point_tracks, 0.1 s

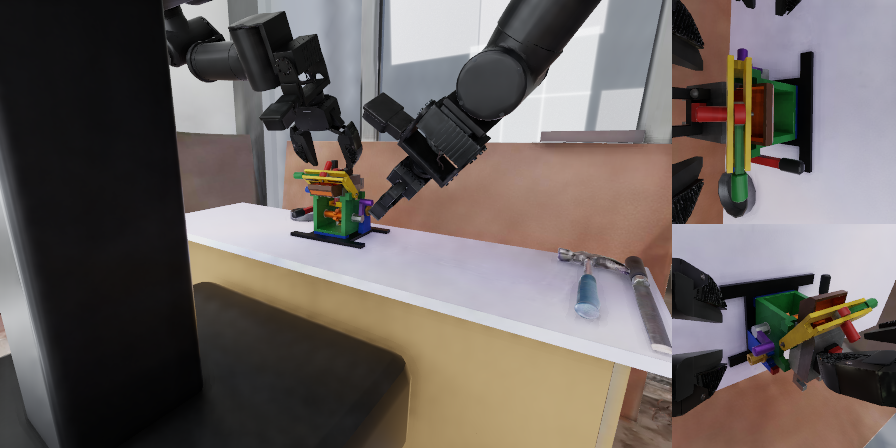R 98 -37 702, -25 36 90, 68 -60 43, 29. L -4 -121 777, 26 74 63, -85 -13 51, 82. Camera 231, 0 -97 -25
0: (411.2, 177.3, 0.594)
1: (377.0, 212.9, 0.691)
2: (391.9, 199.1, 0.712)
10: (318.6, 120.4, 0.702)
11: (315.2, 168.7, 0.803)
12: (354.1, 171.2, 0.751)

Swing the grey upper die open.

0: (411.2, 177.5, 0.594)
1: (376.9, 213.1, 0.691)
2: (392.1, 199.1, 0.712)
10: (319.8, 123.0, 0.705)
11: (316.3, 170.8, 0.806)
12: (354.9, 173.4, 0.754)
